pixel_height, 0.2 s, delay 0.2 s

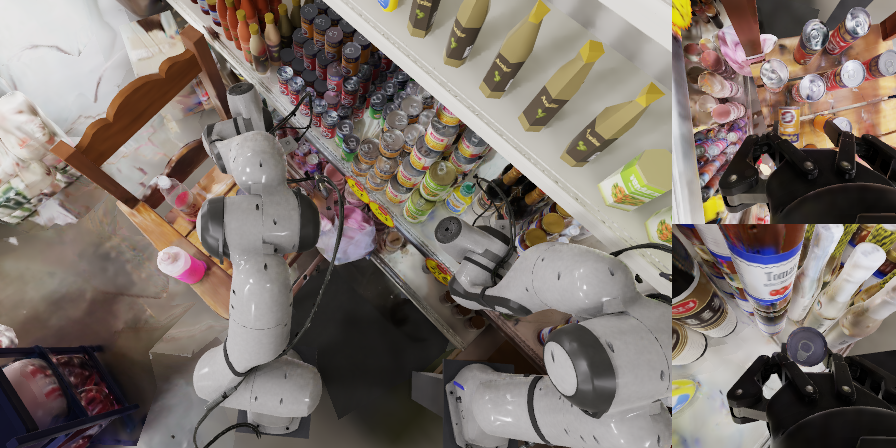R 453 1148 228, 57 81 -10, -6 -8 -100, 56. L -211 1193 544, 8 96 -26, -77 -11 -62, 76. Camera 1335, 0 95 30, 100 0 0

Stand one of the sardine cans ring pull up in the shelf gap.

R489268184503500500460 L271176117502502502500
